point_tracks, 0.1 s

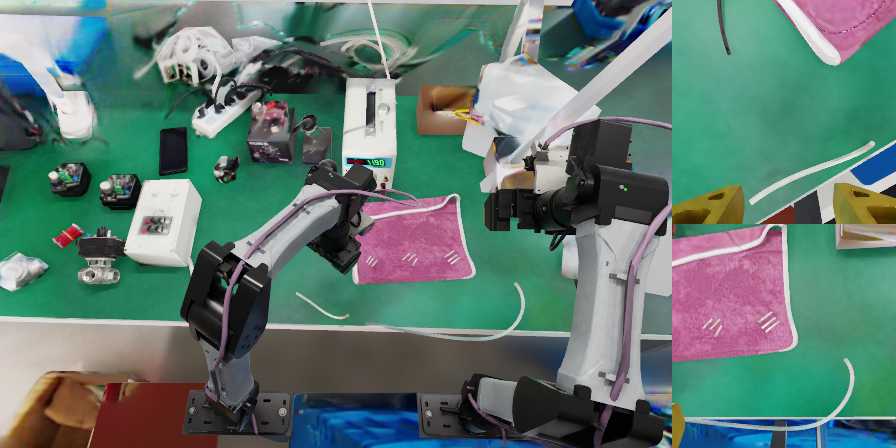R 316 -14 681, 0 6 100, 100 2 -1, 94. L -5 74 848, -1 52 86, 76 56 -33, 39. Camera 887, 0 -51 -86
0: (564.7, 208.8, 0.561)
1: (490.7, 215.1, 0.681)
2: (558.9, 216.4, 0.681)
10: (333.7, 230.4, 0.745)
11: (344.6, 267.8, 0.838)
12: (323.0, 251.2, 0.858)

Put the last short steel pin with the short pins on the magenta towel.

0: (564.7, 208.7, 0.561)
1: (490.6, 215.0, 0.681)
2: (559.0, 216.3, 0.680)
10: (332.5, 229.8, 0.742)
11: (343.9, 267.6, 0.835)
12: (321.9, 250.5, 0.855)
